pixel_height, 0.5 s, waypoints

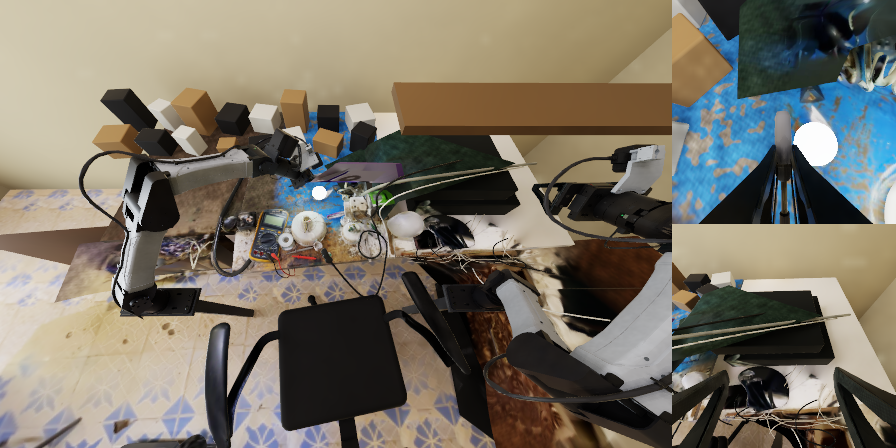R 495 341 264, -2 54 84, 100 0 2, 98. L -87 585 496, 54 75 37, 42 14 -90, 15. Camera 657, 1 89 45, 100 -1 0

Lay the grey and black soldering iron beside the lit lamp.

R562188316 L315173040500493500485
